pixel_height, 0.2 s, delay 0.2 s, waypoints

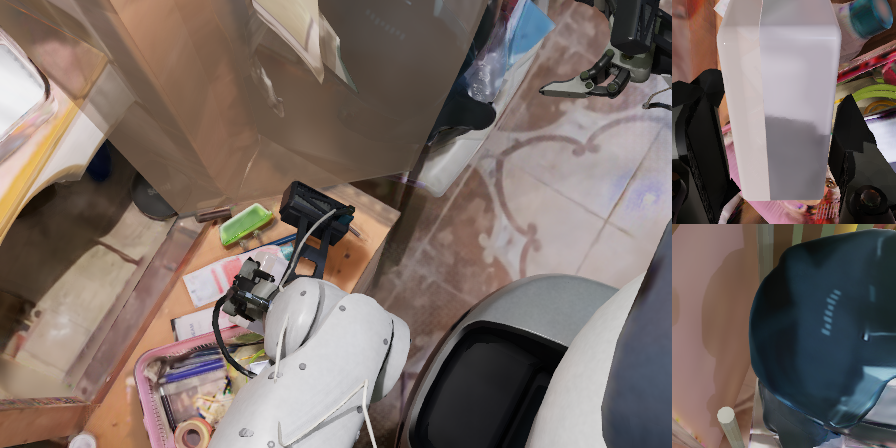R 233 920 366, -93 28 23, 23 -3 97, 121. L -78 947 80, -32 92 22, 85 38 -36, 40. Camera 1078, 0 99 17, 100 0 0

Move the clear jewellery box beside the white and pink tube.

L306261085517492535488
